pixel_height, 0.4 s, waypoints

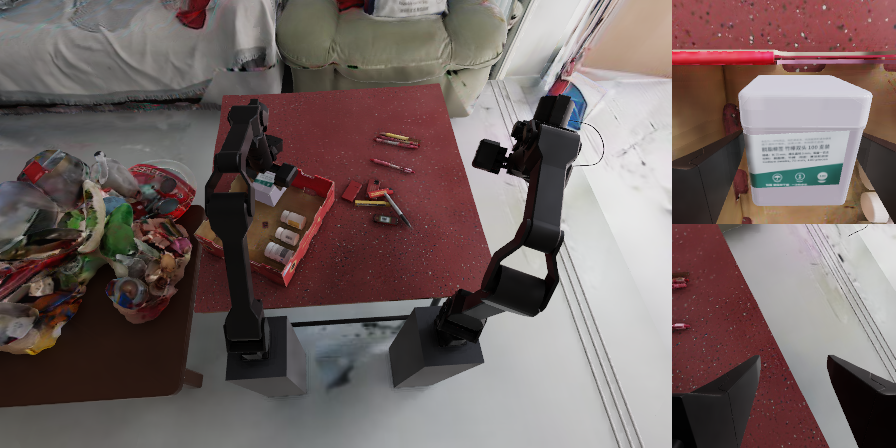R 397 658 509, 20 86 46, 92 -1 -39, 50. L -203 818 597, 2 100 0, 91 -2 -42, 78. Camera 879, -1 87 49, 100 1 0

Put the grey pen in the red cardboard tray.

R511171221500500500501 L267181072500500501499
